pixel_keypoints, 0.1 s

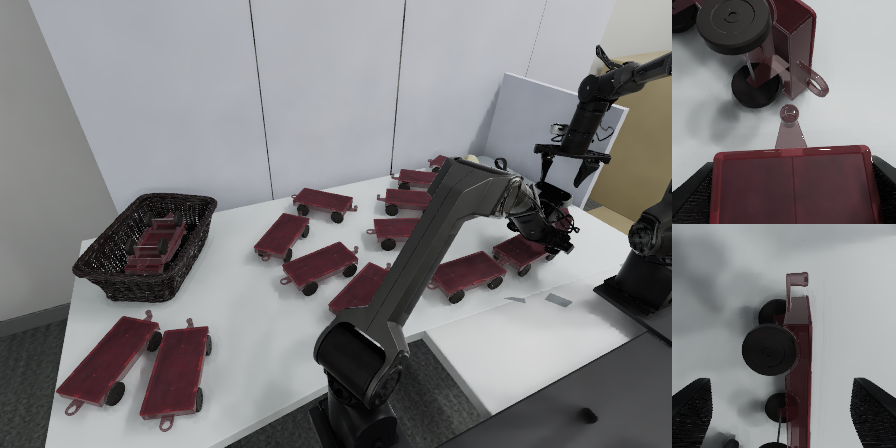R 572 -114 934, -4 82 57, 95 21 -23, 73. L 487 37 860, 61 37 71, 50 51 -70, 75. Camera 569, 0 -81 -58

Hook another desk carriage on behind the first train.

R734376514699438513736445513 L694495500721537506690509495
